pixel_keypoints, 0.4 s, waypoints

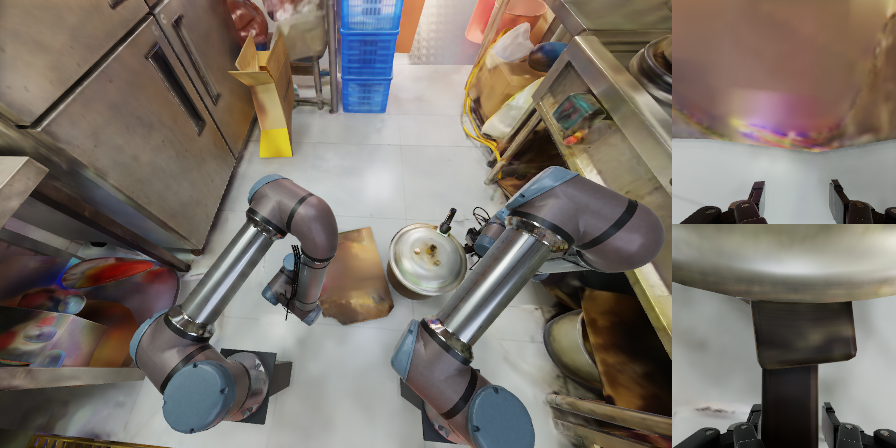R 626 118 1103, 5 48 88, -25 -84 47, 50. L -143 287 1140, 4 48 88, 24 85 -47, 54. Camera 1217, -3 -48 -88

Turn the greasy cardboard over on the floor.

R646522500636542509632533492 L469587552474605551472588544
